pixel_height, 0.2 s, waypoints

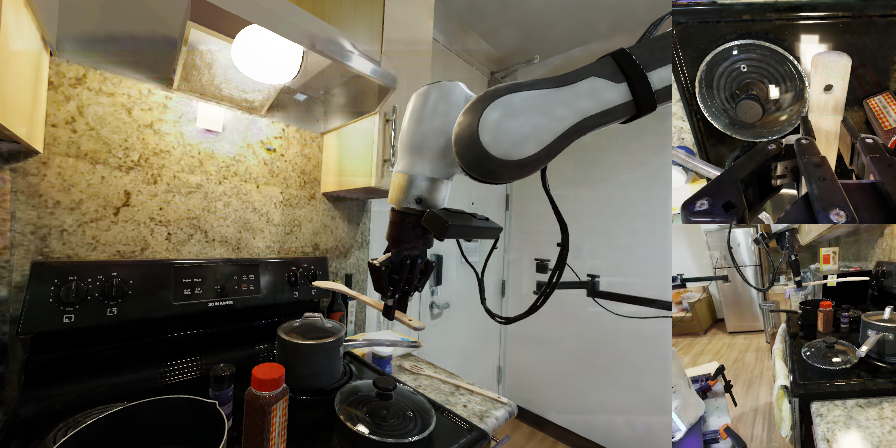R 103 128 468, -10 98 17, -82 2 -57, 23. Camera 447, 0 -2 100, 100 -5 0

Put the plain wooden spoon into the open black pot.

R372316321490495493477
